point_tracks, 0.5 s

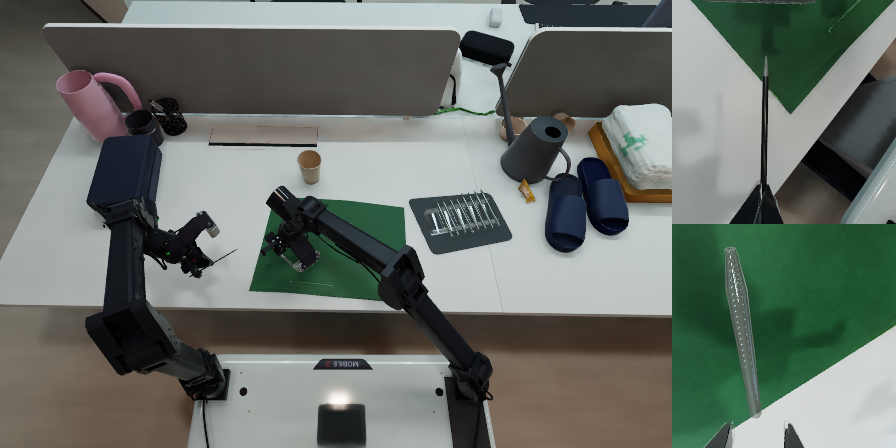R -159 56 1009, -44 38 81, -66 47 -58, 27. L -306 92 878, 47 36 80, 61 53 -59, 2. Camera 958, 0 -49 -87
0: (293.0, 228.2, 0.911)
1: (284.4, 240.3, 1.022)
2: (271.5, 248.9, 0.995)
10: (166.0, 246.8, 0.782)
11: (210.1, 265.2, 0.872)
12: (206.5, 259.7, 0.885)

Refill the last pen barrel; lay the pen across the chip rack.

0: (293.3, 228.6, 0.911)
1: (284.7, 240.4, 1.023)
2: (271.9, 249.1, 0.996)
10: (166.2, 246.9, 0.781)
11: (210.4, 264.9, 0.871)
12: (207.0, 259.9, 0.883)
